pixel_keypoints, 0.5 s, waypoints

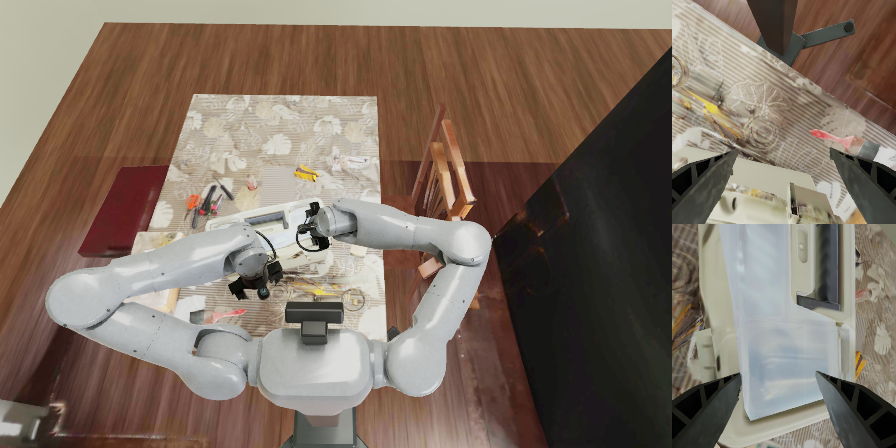R -82 14 1209, -37 9 92, -21 -98 1, 54. L -211 180 1070, 0 52 86, -87 42 -26, 77. Camera 1253, 0 -52 -86

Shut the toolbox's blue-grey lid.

R488506498478528498473493499 L417570500408609499442583501
